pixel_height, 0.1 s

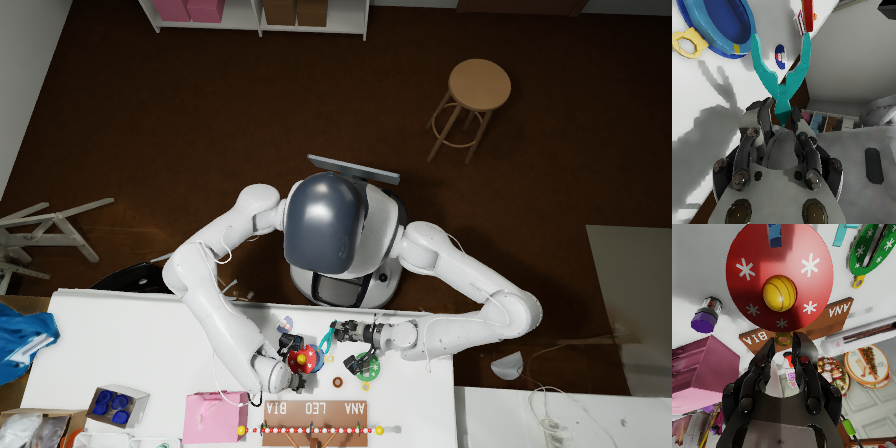R -117 1209 -91, 24 96 -14, 95 -26 -19, 23. L -2 1243 68, -86 49 17, -40 -84 36, 22. Camera 1340, 0 95 32, 100 0 0

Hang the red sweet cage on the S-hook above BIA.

R297382130500500500477 L327322101508492509478
